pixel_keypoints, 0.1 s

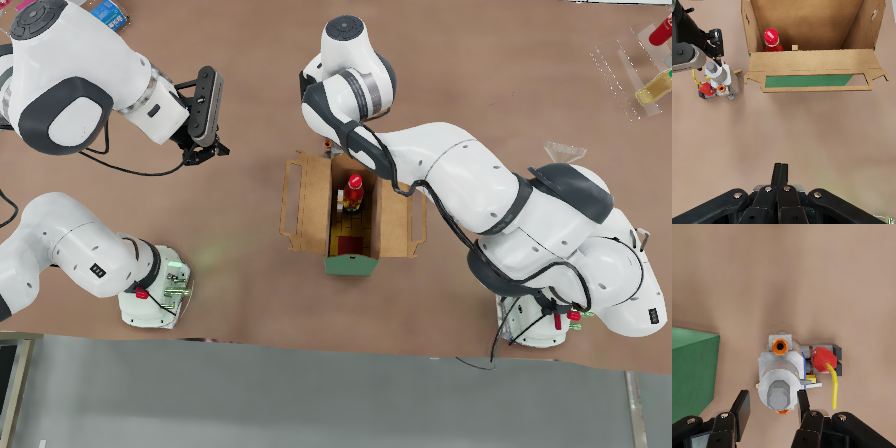R 16 -248 1038, 1 28 96, -13 -95 28, 45. L -223 -143 764, 34 26 90, -6 96 -26, 0. Camera 1114, 1 -26 -96

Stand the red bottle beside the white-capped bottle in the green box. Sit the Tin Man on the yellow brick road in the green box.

R507325514508380512503343513 L343344500385399499387381501
